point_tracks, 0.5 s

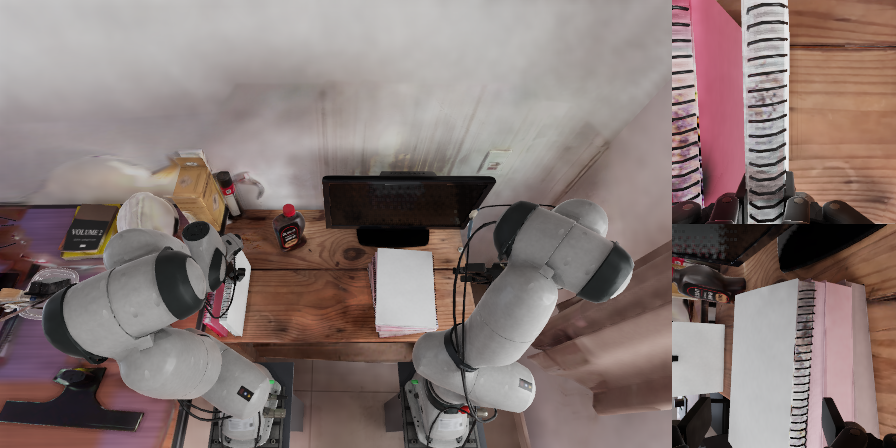R 404 170 1195, -82 10 56, 55 43 72, 80. L -356 196 1213, 0 51 86, 100 0 0, 26. Camera 1327, -1 -51 -86
0: (496.1, 274.4, 1.127)
1: (452.7, 270.1, 1.159)
2: (461.9, 279.8, 1.231)
10: (220.7, 267.6, 1.110)
11: (237.2, 282.0, 1.213)
12: (223.7, 282.0, 1.213)

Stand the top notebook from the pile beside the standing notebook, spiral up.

0: (496.1, 274.4, 1.128)
1: (452.8, 270.0, 1.159)
2: (461.8, 279.7, 1.231)
10: (219.9, 266.7, 1.104)
11: (238.1, 281.1, 1.208)
12: (221.5, 281.2, 1.208)
